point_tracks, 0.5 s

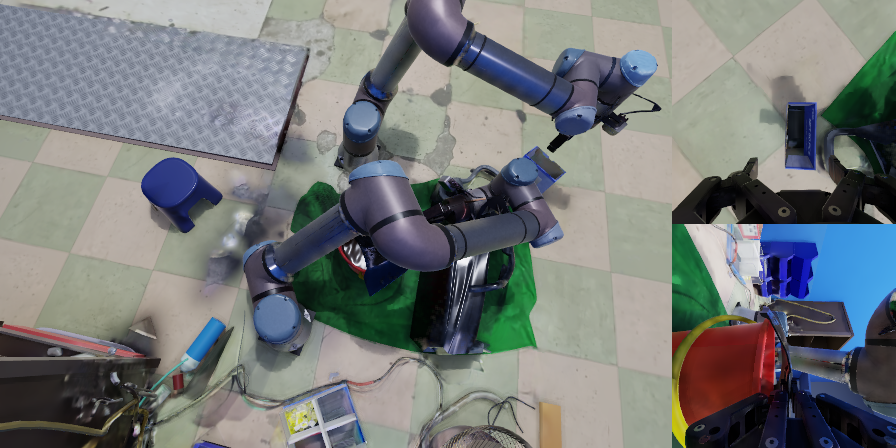R 203 0 962, -95 30 -11, 1 -33 -94, 6. L 693 -255 1090, 0 35 94, -77 60 -22, 88. Camera 1132, 0 -35 -94
0: (449.8, 211.1, 0.976)
1: (409.0, 225.5, 0.974)
2: (411.0, 222.3, 0.950)
10: (584.4, 117.5, 0.978)
11: (547.8, 151.5, 1.078)
12: (569.6, 132.5, 1.102)

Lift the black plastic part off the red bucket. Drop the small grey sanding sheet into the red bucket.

0: (449.4, 211.5, 0.979)
1: (408.9, 225.6, 0.975)
2: (410.5, 223.1, 0.956)
10: (584.1, 117.5, 0.979)
11: (547.6, 151.5, 1.079)
12: (569.4, 132.5, 1.103)
